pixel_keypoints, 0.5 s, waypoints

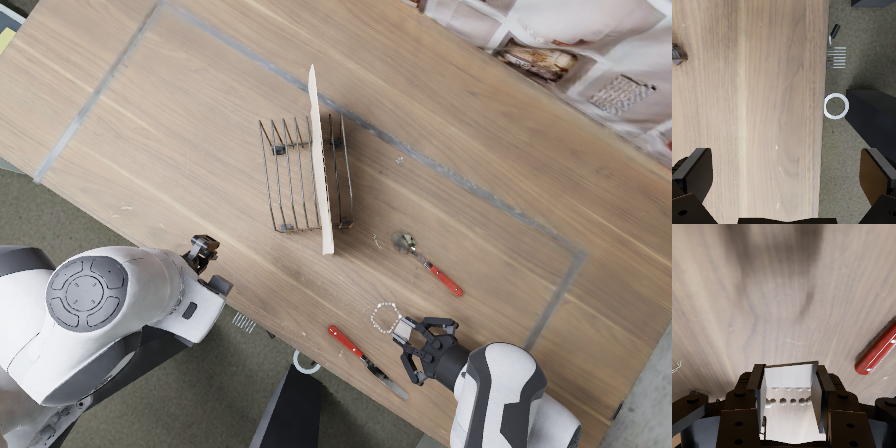R 132 203 906, -59 -32 75, -54 84 -7, 26. L -221 86 758, 1 7 100, -53 85 -6, 80. Camera 996, 1 -7 -100

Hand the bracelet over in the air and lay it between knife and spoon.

R620700564576646556571659558 L331585496341618496373541497
